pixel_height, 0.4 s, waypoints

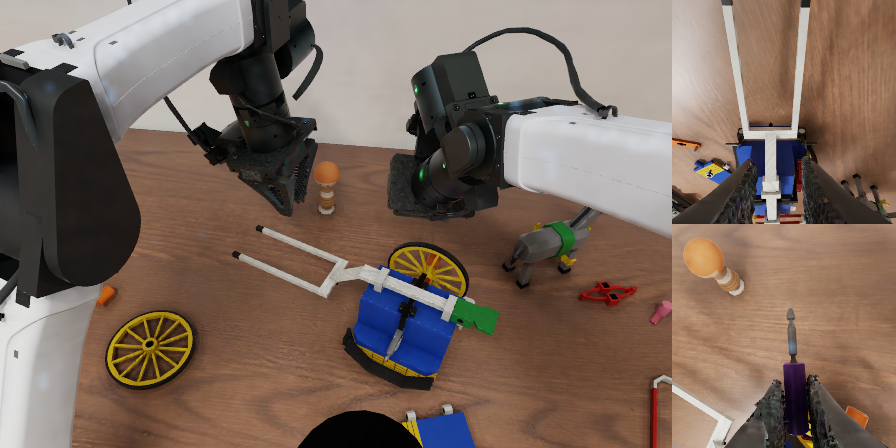R 112 405 444, -14 81 56, 99 15 2, 11. L -47 382 419, 21 98 -6, 44 -4 90, 24. Camera 567, 2 71 70, 100 -3 0

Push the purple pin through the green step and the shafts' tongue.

R429265171509531535494 L331225170514579507488
